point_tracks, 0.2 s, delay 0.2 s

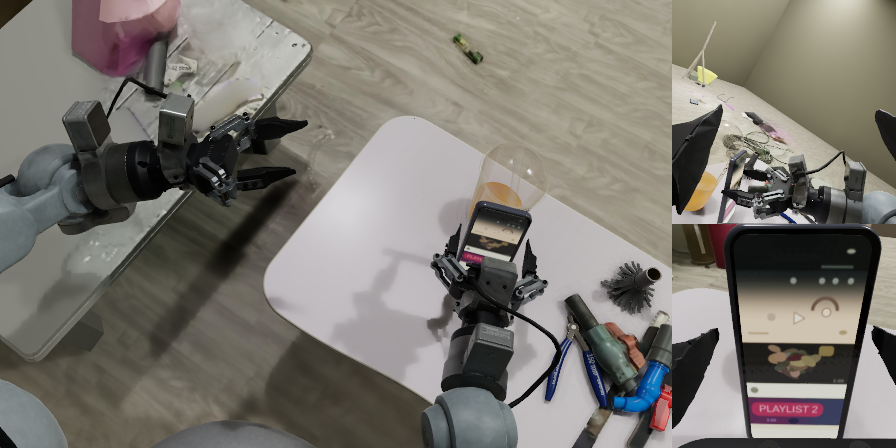R 217 13 935, 24 -73 63, 97 24 -10, 91. L -40 -85 744, 97 -12 -20, -8 64 -77, 92. Camera 930, 0 -37 -93
0: (484.7, 303.7, 0.859)
1: (454.4, 223.7, 0.940)
2: (534.0, 243.0, 0.929)
10: (197.5, 161.5, 0.768)
11: (293.0, 175.9, 0.701)
12: (305.2, 119.5, 0.787)

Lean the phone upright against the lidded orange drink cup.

0: (485.6, 304.2, 0.855)
1: (454.7, 223.4, 0.936)
2: (535.8, 243.0, 0.925)
10: (197.5, 161.6, 0.768)
11: (293.0, 175.9, 0.701)
12: (305.2, 119.6, 0.787)
